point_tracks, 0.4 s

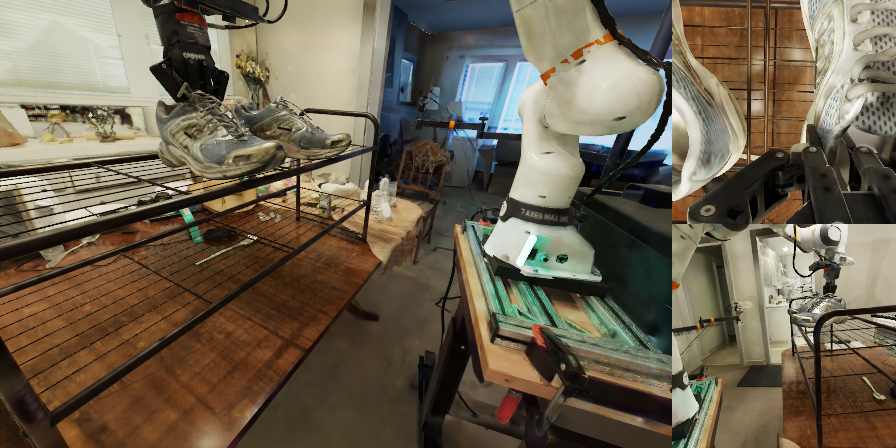R -234 -184 479, 9 93 35, -48 35 -81, 16. Camera 437, 7 -91 -41
0: (186.4, 43.2, 0.438)
1: (214.1, 121.0, 0.494)
2: (196.4, 121.7, 0.465)

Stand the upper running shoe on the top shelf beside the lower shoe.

0: (184.5, 44.9, 0.436)
1: (210.1, 122.8, 0.488)
2: (197.8, 123.4, 0.468)
